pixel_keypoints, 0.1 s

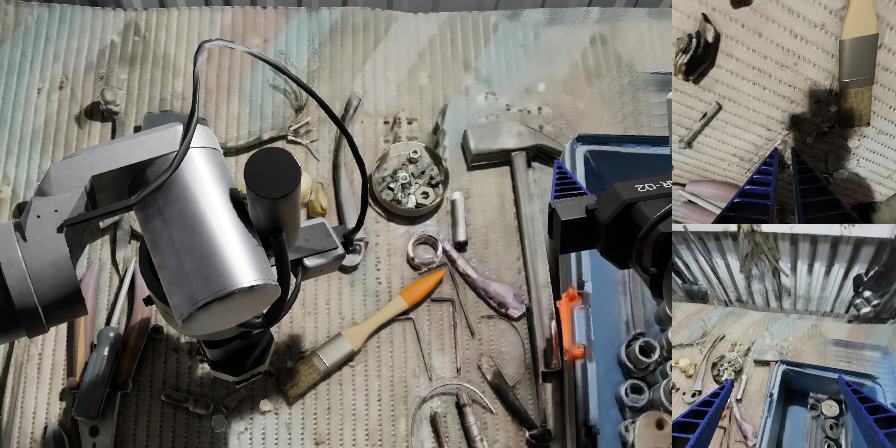R 220 -50 704, -15 -54 83, 98 -16 7, 103. L -99 104 837, 0 36 93, 47 82 -32, 15. Camera 831, 0 -36 -93

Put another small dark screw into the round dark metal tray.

L375616501395687504386658498
